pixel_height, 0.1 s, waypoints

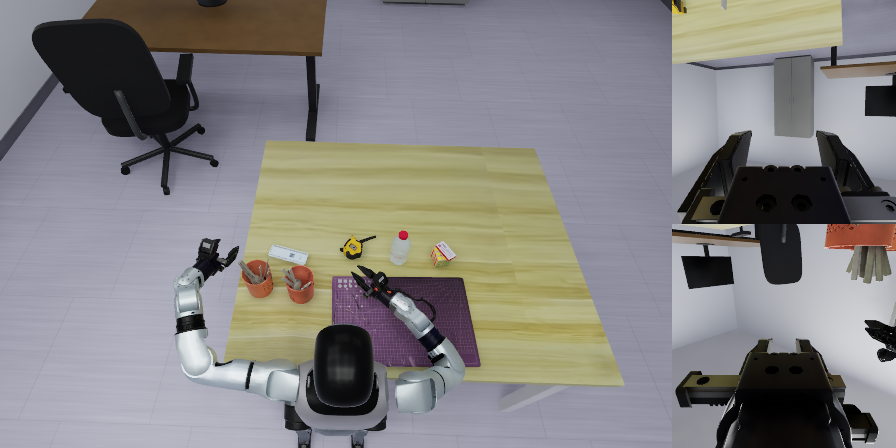R 75 987 520, -72 -1 69, -69 0 -72, 23. L -289 895 549, 35 33 88, -93 -1 37, 56. Camera 1184, 1 82 57, 100 -1 0

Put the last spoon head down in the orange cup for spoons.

R357271196500500500501 L226245294501500498501
